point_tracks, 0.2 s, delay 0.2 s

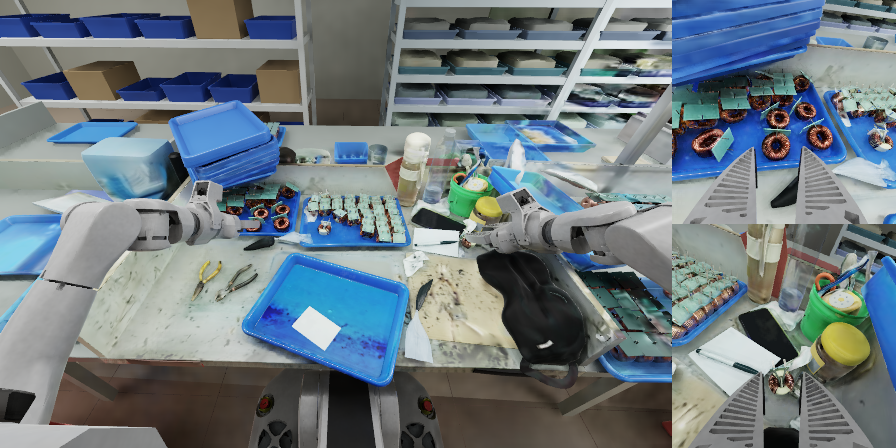R 393 25 750, -9 4 100, 92 -38 10, 47. L -262 1 784, 16 1 99, 99 1 -16, 59. Base. Camera 580, 0 -75 -66
0: (509.4, 232.6, 0.631)
1: (467.5, 237.8, 0.747)
2: (488.6, 228.4, 0.754)
10: (221.8, 224.0, 0.666)
11: (258.4, 224.3, 0.778)
12: (232.9, 224.2, 0.791)
base: (0.000, 0.000, 0.000)

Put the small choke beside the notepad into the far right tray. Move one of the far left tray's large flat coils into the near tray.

0: (509.4, 232.6, 0.631)
1: (467.2, 237.9, 0.747)
2: (488.8, 228.3, 0.754)
10: (224.0, 221.8, 0.673)
11: (259.9, 222.1, 0.786)
12: (234.2, 222.4, 0.797)
